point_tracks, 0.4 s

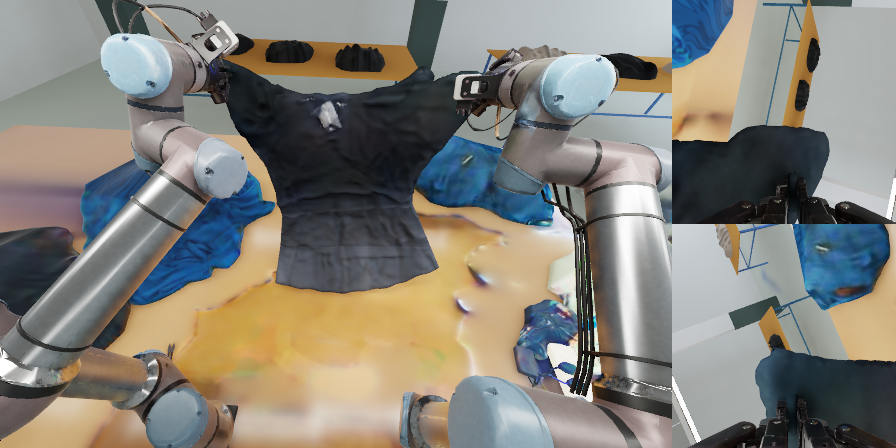R 329 -324 622, 4 -48 88, -46 77 44, 10. L -261 -358 633, 4 -48 88, -15 -87 -47, 9. Camera 982, 3 -70 -71
0: (505.7, 85.0, 0.517)
1: (483.3, 77.1, 0.616)
2: (474.5, 89.9, 0.629)
10: (200.0, 70.0, 0.527)
11: (222.4, 64.1, 0.626)
12: (226.7, 78.1, 0.640)

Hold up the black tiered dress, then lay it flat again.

0: (542.3, 42.8, 0.423)
1: (509.9, 35.8, 0.516)
2: (501.8, 47.0, 0.526)
10: (166.3, 24.7, 0.431)
11: (198.0, 20.3, 0.523)
12: (202.6, 33.0, 0.535)
